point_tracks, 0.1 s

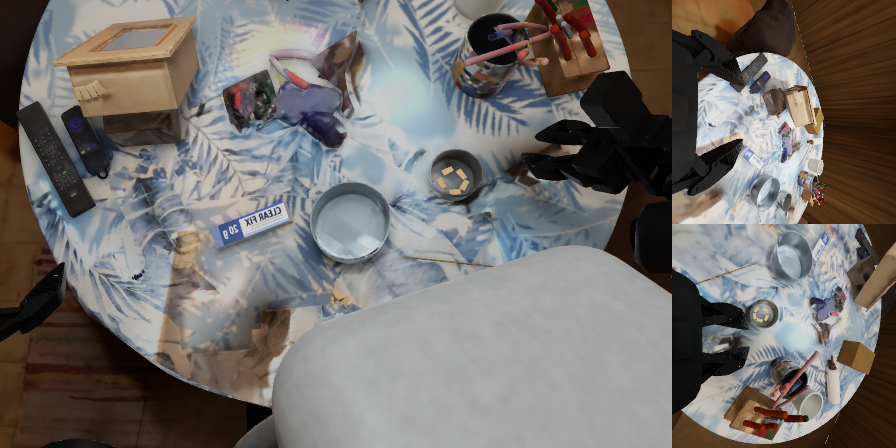R 303 -117 752, -35 -22 91, 61 -79 4, 32. L -393 31 643, 27 -62 73, 94 34 -6, 92. Camera 870, 0 -21 -98
0: (600.2, 154.5, 0.643)
1: (524.4, 160.6, 0.751)
2: (544.4, 134.2, 0.753)
10: (-41.9, 317.6, 0.554)
11: (73.9, 262.5, 0.639)
12: (-3.7, 233.0, 0.646)

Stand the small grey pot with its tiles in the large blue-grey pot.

0: (562.4, 136.0, 0.667)
1: (500.6, 160.0, 0.779)
2: (511.9, 131.4, 0.784)
